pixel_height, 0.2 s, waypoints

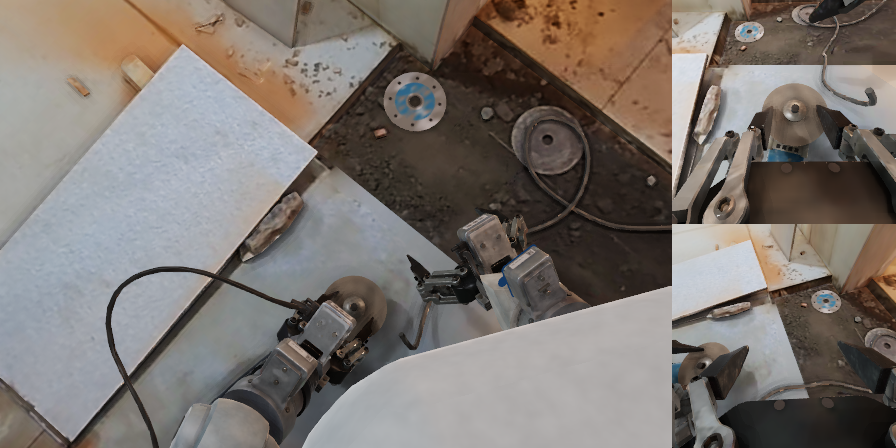R 128 1058 239, -40 71 58, 82 0 57, 101. L 19 1097 152, 43 71 56, 79 0 -61, 51. Camera 1190, 0 97 23, 100 0 0

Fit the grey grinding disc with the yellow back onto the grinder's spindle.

R442233132500500500501 L352309108500500500501
